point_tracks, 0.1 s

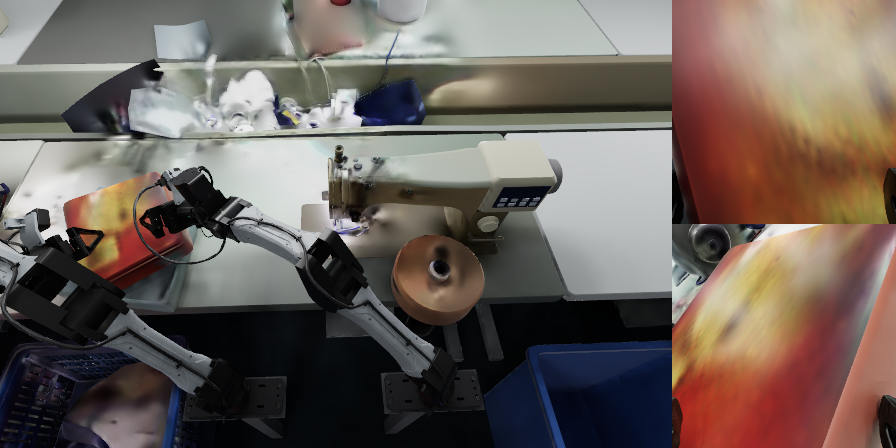R -410 -25 893, -87 1 50, 46 -37 81, 98. L -580 43 865, 23 -31 92, 87 -36 -34, 98. Camera 881, 1 -56 -83
0: (197.3, 212.4, 0.833)
1: (140.7, 222.5, 0.846)
2: (182.5, 205.3, 0.941)
10: (31.7, 264.2, 0.754)
11: (99.8, 233.7, 0.845)
12: (66.7, 251.3, 0.885)

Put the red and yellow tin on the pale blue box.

0: (193.9, 228.1, 0.842)
1: (137.8, 243.5, 0.850)
2: (177.3, 223.4, 0.948)
10: (34.1, 265.5, 0.761)
11: (100.6, 232.8, 0.846)
12: (68.4, 247.9, 0.890)
